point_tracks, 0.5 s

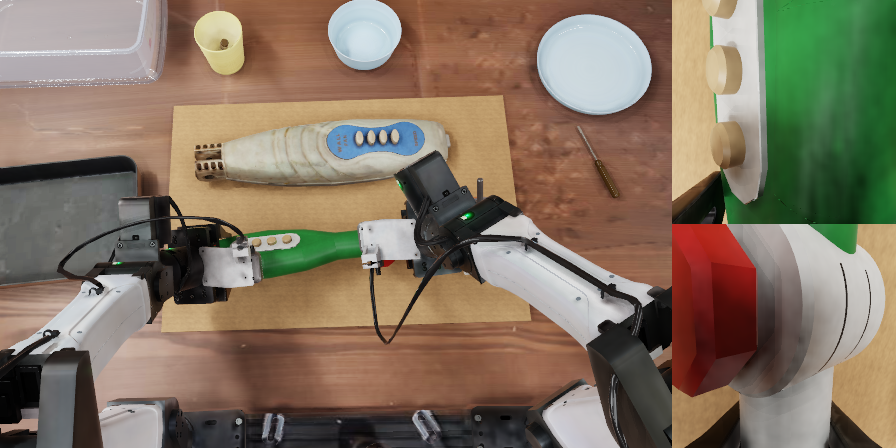R 116 19 898, -14 3 99, -12 -99 1, 32. L -162 50 919, 39 -8 92, 10 99 5, 60. Camera 917, -1 -31 -95
0: (443.1, 236.1, 0.779)
1: (419.0, 255.0, 0.897)
2: (414.7, 219.4, 0.898)
10: (174.4, 270.4, 0.809)
11: (228.9, 285.2, 0.921)
12: (222.9, 230.9, 0.917)

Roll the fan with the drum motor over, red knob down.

0: (446.0, 285.5, 0.785)
1: (419.6, 250.6, 0.898)
2: (418.6, 238.2, 0.889)
10: (165.1, 312.0, 0.797)
11: (222.2, 298.2, 0.915)
12: (209.5, 240.2, 0.880)
